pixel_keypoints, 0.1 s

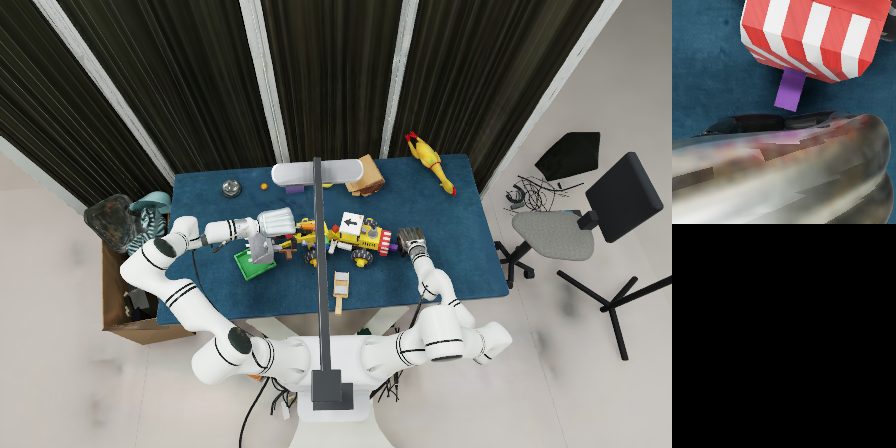R 233 92 1438, -33 47 82, -5 -87 49, 0, tips -3 96 109, -19 100 141, -18 82 83, -33 77 73, -53 77 67. L -149 33 1260, 22 39 89, 94 -34 -8, 29, tips -4 92 137, 14 118 159, 19 77 104, 39 77 99, 54 76 80. Camera 1356, 0 -45 -89

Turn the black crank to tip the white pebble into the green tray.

R579516500563542500562534500t500500500i500500500 L440494504463511503446521503t500501499i500500500r500500500
